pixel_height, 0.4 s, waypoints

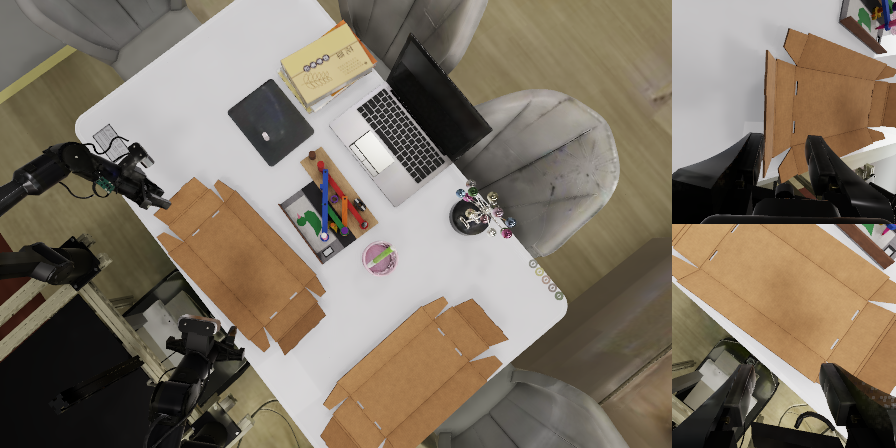R -269 910 -162, 6 92 40, 99 0 -15, 56. L -429 959 146, 51 82 -26, 58 -55 -60, 35. Camera 1063, 0 100 9, 100 0 0

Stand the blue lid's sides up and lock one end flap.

R217330152500500500499 L178200056504499502499
